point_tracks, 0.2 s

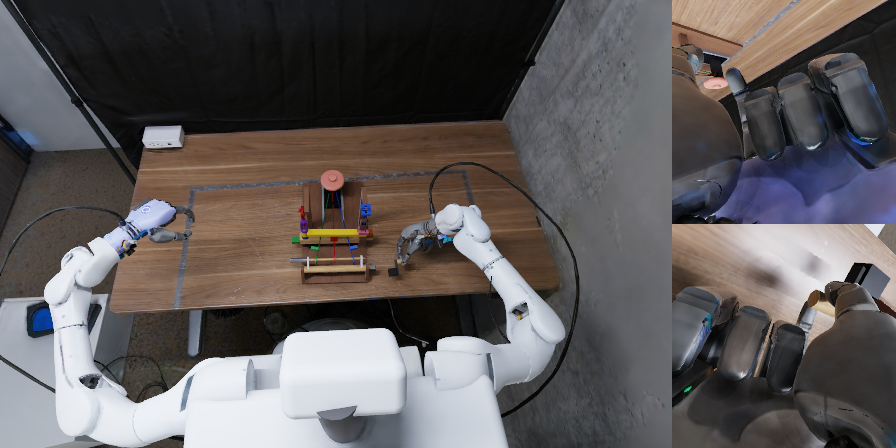R 214 123 1352, -17 92 34, 2 35 -94, 13, tips -56 -155 233, -55 -175 234, -27 -148 136, -6 -149 133, 15 -156 127. L -411 8 1172, 37 27 89, 9 -96 25, 24, tips -53 155 228, -52 187 228, -23 156 128, -5 159 123, 14 165 116. Camera 1304, 0 -48 -87
0: (410.3, 228.0, 1.311)
1: (400.8, 259.6, 1.368)
2: (402.5, 264.1, 1.337)
3: (-0.056, -0.155, 0.233)
4: (-0.055, -0.175, 0.234)
5: (-0.027, -0.148, 0.136)
6: (-0.006, -0.149, 0.133)
7: (0.015, -0.156, 0.127)
10: (158.8, 214.7, 1.065)
11: (191.9, 219.4, 1.177)
12: (189.1, 234.3, 1.166)
13: (-0.053, 0.155, 0.228)
14: (-0.052, 0.187, 0.228)
15: (-0.023, 0.156, 0.128)
16: (-0.005, 0.159, 0.123)
17: (0.014, 0.165, 0.116)

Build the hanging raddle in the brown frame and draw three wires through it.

0: (408.5, 226.4, 1.321)
1: (398.8, 259.1, 1.369)
2: (399.7, 261.5, 1.350)
5: (-0.027, -0.148, 0.137)
10: (158.8, 214.7, 1.065)
11: (192.0, 219.0, 1.177)
12: (189.1, 234.8, 1.166)
13: (-0.053, 0.156, 0.228)
14: (-0.052, 0.186, 0.228)
16: (-0.004, 0.159, 0.124)
